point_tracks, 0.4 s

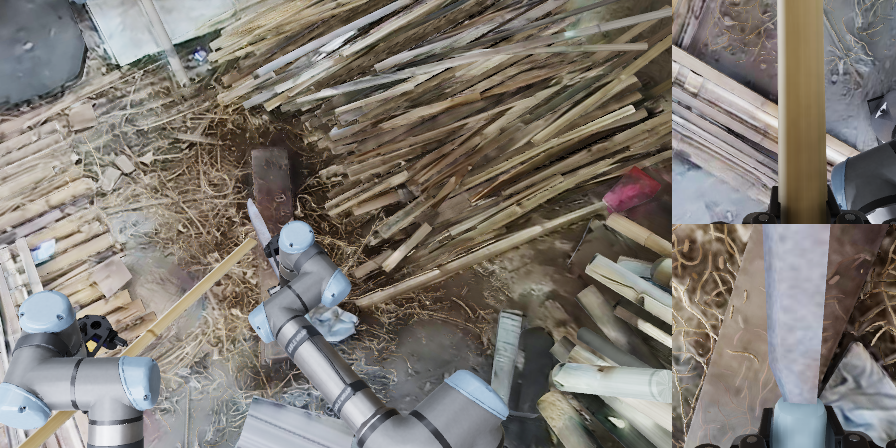R -110 190 1535, -8 53 84, 88 -36 31, 34. L -488 342 1130, -14 67 72, 89 41 -21, 27. Camera 1591, 0 -46 -89
0: (294.7, 276.3, 1.434)
1: (284.2, 301.7, 1.527)
2: (303.1, 293.3, 1.544)
10: (68.9, 372.3, 1.043)
11: (90.3, 409.2, 1.125)
12: (70.6, 397.5, 1.135)

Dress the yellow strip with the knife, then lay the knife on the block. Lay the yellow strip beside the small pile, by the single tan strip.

0: (276.9, 278.9, 1.446)
1: (276.9, 297.3, 1.551)
2: (284.5, 296.3, 1.553)
10: (75.8, 412.5, 1.164)
11: (100.4, 425.8, 1.267)
12: (92.2, 422.4, 1.270)
